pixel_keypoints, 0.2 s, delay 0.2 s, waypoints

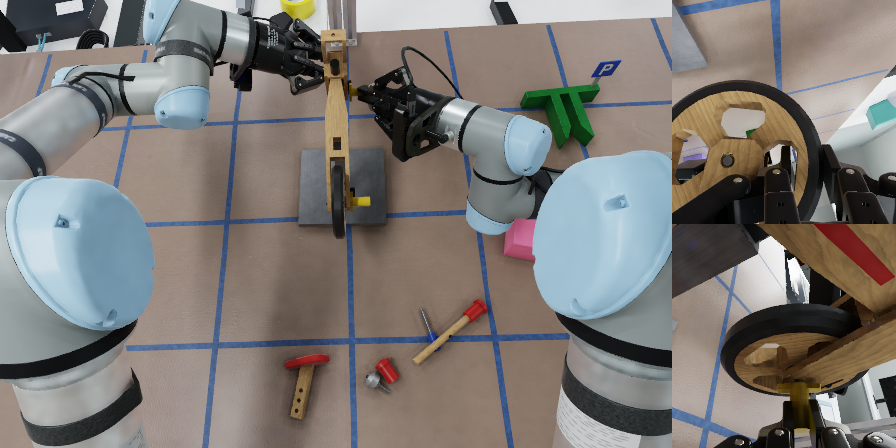R 53 -233 805, -71 -42 57, -4 -78 -63, 14. L -2 -286 821, 86 6 52, -4 -98 17, 24. Camera 801, -6 -41 -91

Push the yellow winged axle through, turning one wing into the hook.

R581335502527316496527299507 L439243500499253499500282501
